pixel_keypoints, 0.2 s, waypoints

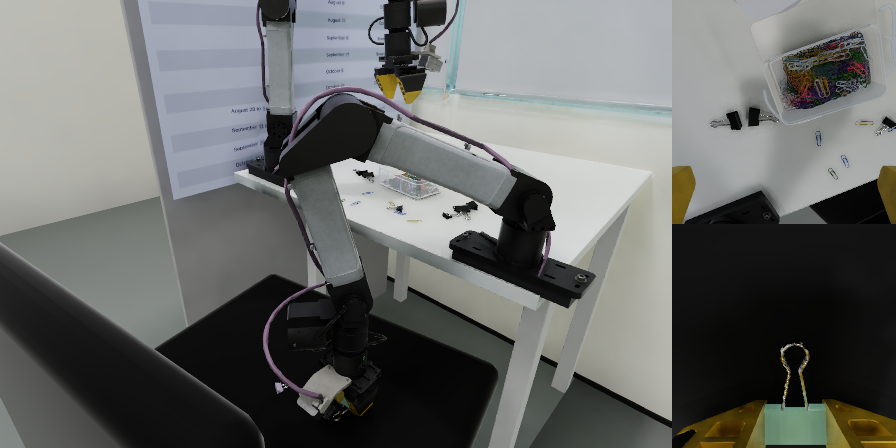R 23 318 704, 0 90 43, -74 -29 60, 27. L 145 -295 908, 10 90 42, 30 38 -88, 94. Camera 330, 0 -90 -43

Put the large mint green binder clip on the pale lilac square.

R516663476519747491511738469 L561225500574314500552306500
